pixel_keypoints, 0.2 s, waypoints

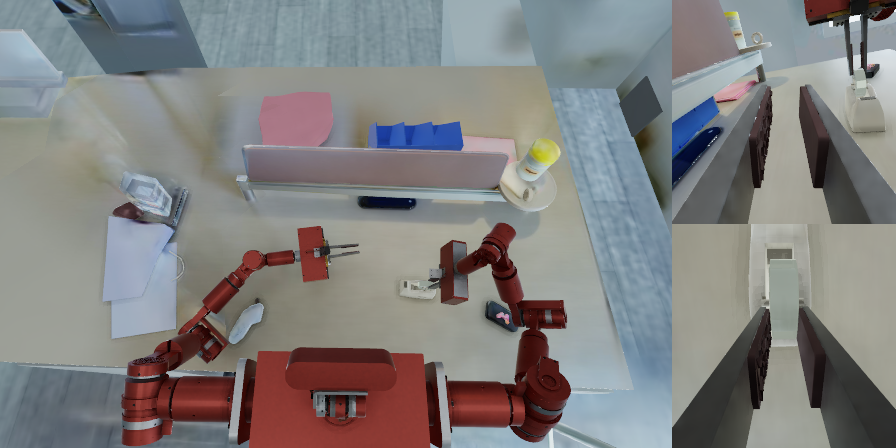R 298 184 1152, -20 38 90, 10 -91 40, 15. L 58 77 1153, 99 -12 7, 13 97 -21, 16. Camera 1213, -1 -41 -91

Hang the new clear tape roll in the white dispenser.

R614576506595595508595586503 L480544500520544501518531499
